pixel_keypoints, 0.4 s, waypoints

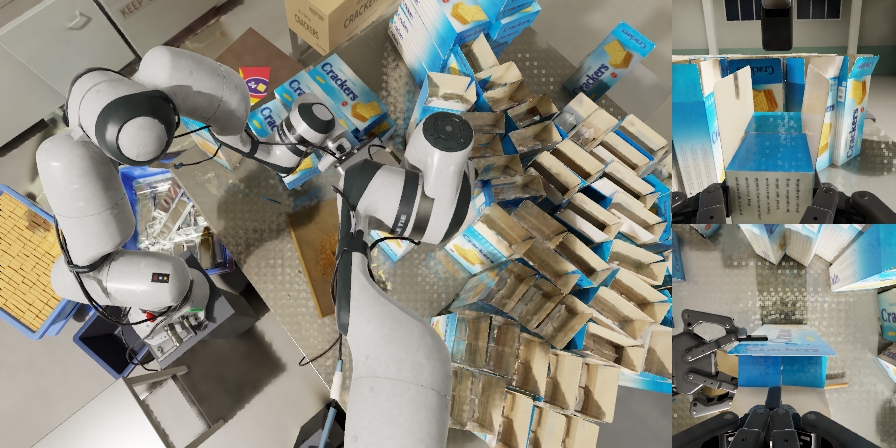R 149 -33 883, 0 26 97, 64 75 -20, 0. L 138 -26 996, 63 78 -3, -77 61 -15, 57. Camera 1173, 0 -26 -97

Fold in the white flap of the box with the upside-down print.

R561477495550498495555506496 L525427500545497501567471499
